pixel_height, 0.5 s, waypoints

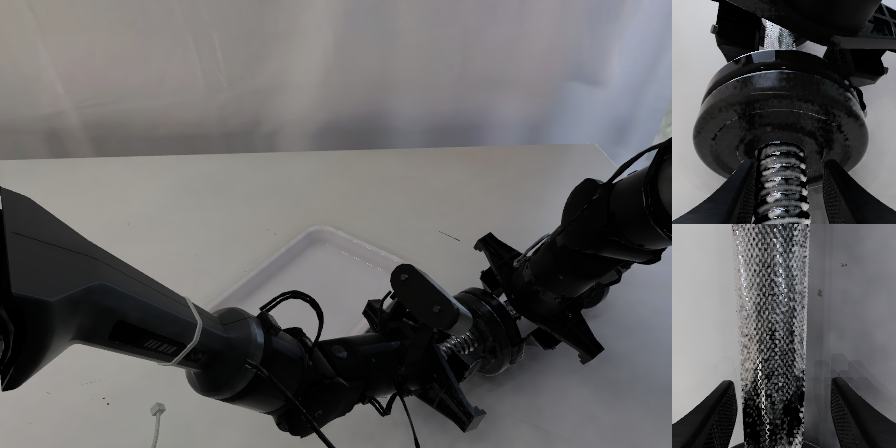R 199 431 366, -7 94 34, 54 33 -77, 54. L 122 417 311, 77 45 46, 51 1 -86, 37. Camera 462, -2 61 79, 100 4 0

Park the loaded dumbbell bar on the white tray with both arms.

R514314034498504503501 L456350042499500500499
